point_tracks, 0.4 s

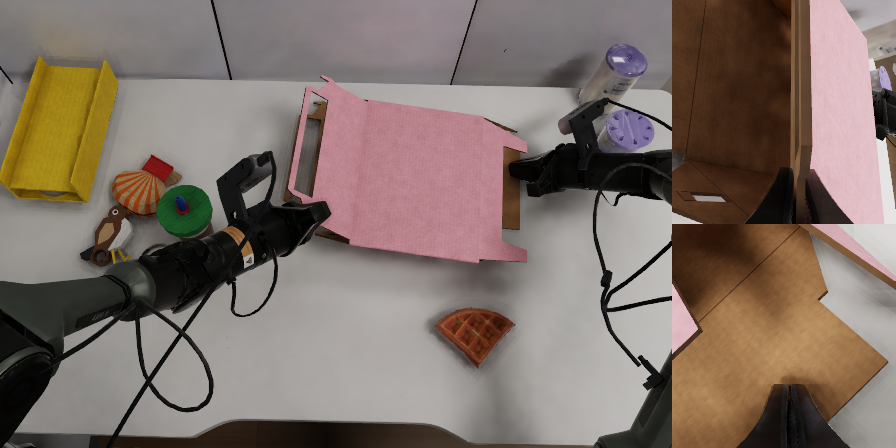R 299 -92 971, -69 -10 72, 68 -44 59, 0. L -23 -17 786, 67 -34 66, 61 -25 -75, 2. Camera 863, 1 -40 -91
0: (590.4, 171.1, 0.885)
1: (514.7, 170.7, 0.965)
2: (520.8, 166.0, 0.977)
10: (249.5, 243.5, 0.707)
11: (323.9, 208.7, 0.777)
12: (314.0, 213.2, 0.794)

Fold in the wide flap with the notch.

0: (585.9, 177.7, 0.894)
1: (511.1, 178.7, 0.975)
2: (517.1, 174.2, 0.987)
10: (252.4, 234.9, 0.714)
11: (325.1, 203.0, 0.787)
12: (316.2, 207.2, 0.802)
